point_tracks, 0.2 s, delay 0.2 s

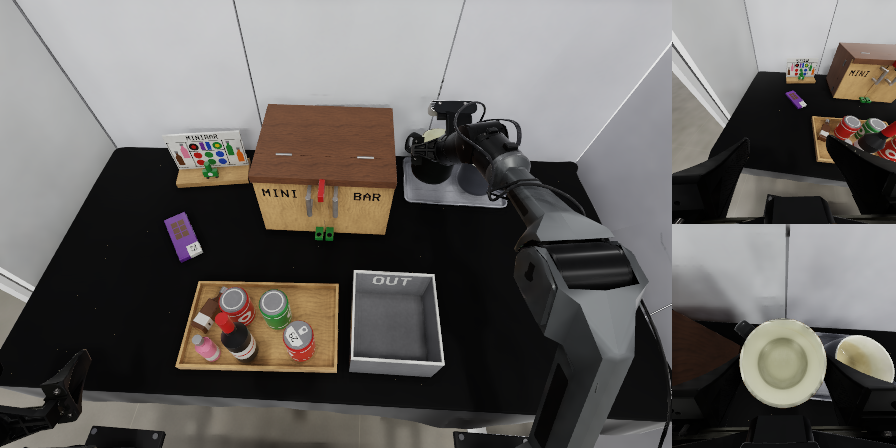R 222 -157 748, -2 -13 99, 100 -1 2, 89. L -365 174 415, -6 -39 92, 100 -8 3, 99. Camera 638, 0 -57 -82
0: (458.6, 146.9, 0.629)
1: (413.0, 152.2, 0.746)
2: (462.6, 152.0, 0.749)
10: (-66.4, 471.4, 0.305)
11: (84.5, 362.7, 0.417)
12: (-15.4, 371.5, 0.414)

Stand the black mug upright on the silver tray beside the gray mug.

0: (458.1, 149.2, 0.645)
1: (416.2, 153.8, 0.763)
2: (460.1, 153.9, 0.765)
10: (-66.4, 471.4, 0.305)
11: (84.5, 362.6, 0.417)
12: (-15.4, 371.4, 0.414)
